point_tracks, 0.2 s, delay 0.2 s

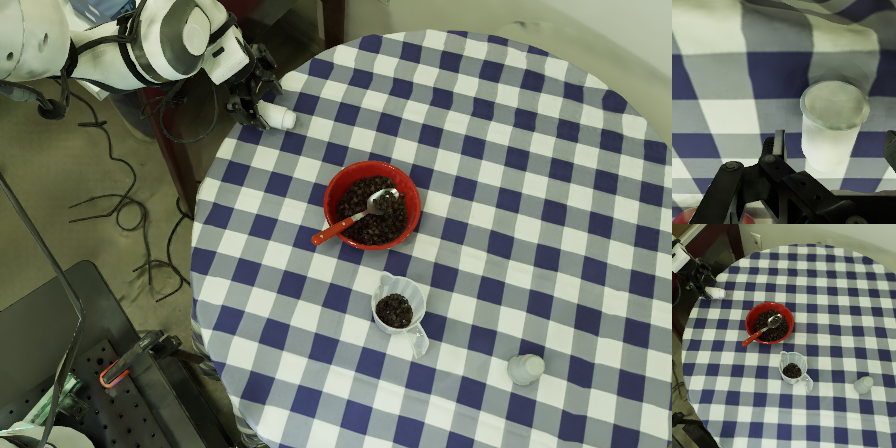R -118 -210 1036, 39 44 81, 29 -89 34, 74. Camera 928, 0 -36 -93
0: (236.7, 66.4, 0.939)
1: (263.2, 131.1, 1.020)
2: (280.0, 89.1, 1.052)

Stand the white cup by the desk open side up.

0: (225.2, 75.8, 0.972)
1: (265.6, 136.8, 1.031)
2: (282.2, 95.2, 1.064)
